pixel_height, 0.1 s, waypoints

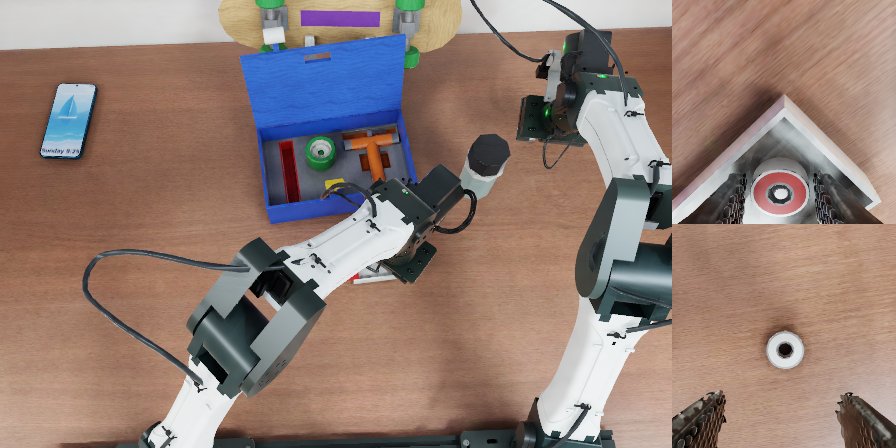R 336 825 498, 5 92 38, 99 0 -13, 54. L 85 872 281, 5 100 8, 79 1 -61, 34. Camera 891, -1 93 37, 100 1 0

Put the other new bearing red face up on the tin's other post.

R537131045500499501499 L401251036501500500499
